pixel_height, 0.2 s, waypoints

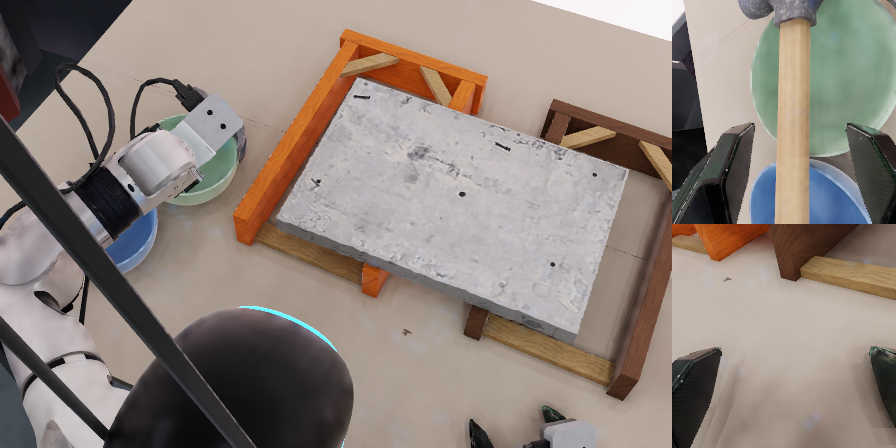R 189 872 313, -29 30 91, 95 21 24, 82. L -193 784 602, -12 76 64, 63 56 -54, 50. Camera 893, 0 84 54, 100 0 0

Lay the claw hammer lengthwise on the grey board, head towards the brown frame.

L166158086500500501498
